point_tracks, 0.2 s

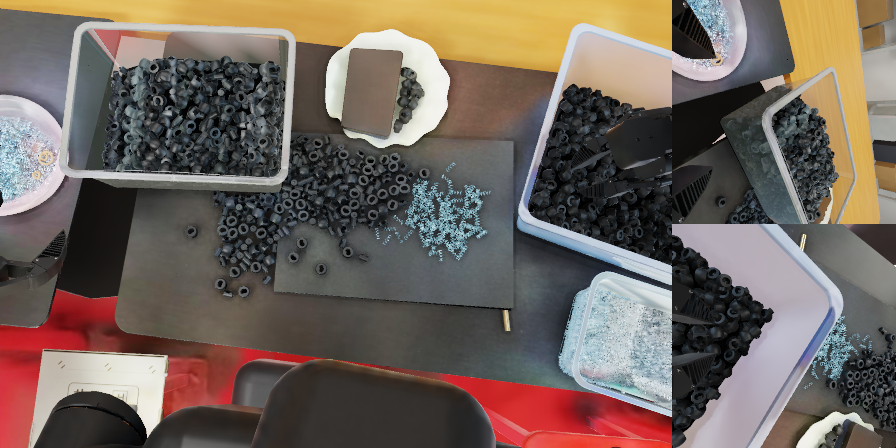R 348 -67 950, -40 28 87, -30 -94 16, 29. L -388 -18 898, 41 -62 67, 86 50 -7, 94. Camera 1007, 0 -17 -99
0: (656.8, 143.5, 0.845)
1: (592.9, 192.5, 0.946)
2: (580.3, 159.9, 0.954)
10: (-29.9, 271.0, 0.817)
11: (77.0, 232.0, 0.894)
12: (4.3, 188.6, 0.902)

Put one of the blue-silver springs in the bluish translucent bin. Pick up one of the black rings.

0: (655.5, 143.7, 0.846)
1: (592.0, 193.1, 0.947)
2: (579.0, 159.6, 0.955)
